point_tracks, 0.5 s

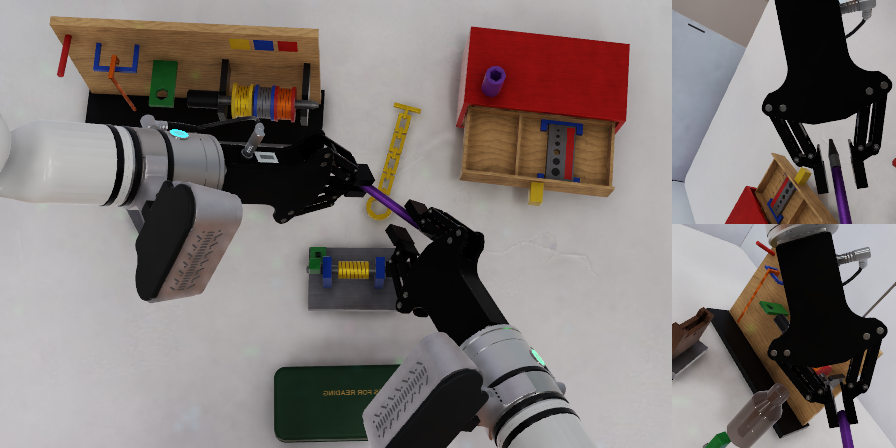R 62 2 808, -35 -65 68, 54 -73 -42, 21. L 17 -37 814, 82 1 58, -46 62 64, 7. Camera 916, 0 -26 -96
0: (475.3, 330.8, 0.726)
1: (396.8, 244.1, 0.816)
2: (424.8, 208.3, 0.799)
10: (230.1, 174.3, 0.745)
11: (348.8, 190.8, 0.823)
12: (364.0, 169.7, 0.806)

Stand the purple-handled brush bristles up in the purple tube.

0: (470.2, 319.8, 0.733)
1: (392.4, 234.2, 0.822)
2: (419.1, 199.3, 0.805)
10: (230.3, 174.2, 0.745)
11: (350.9, 188.2, 0.821)
12: (362.1, 172.6, 0.808)
